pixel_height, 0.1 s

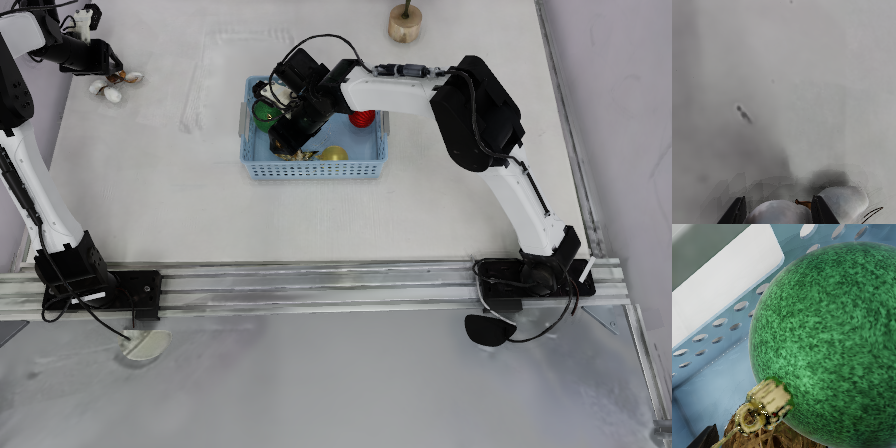R -103 839 533, -50 86 9, 53 23 82, 66. L -501 840 723, 23 86 45, 97 -19 -14, 38. Camera 876, 0 93 38, 100 0 0

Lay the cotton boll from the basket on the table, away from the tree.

R282141029500503501499 L110065039500500500493
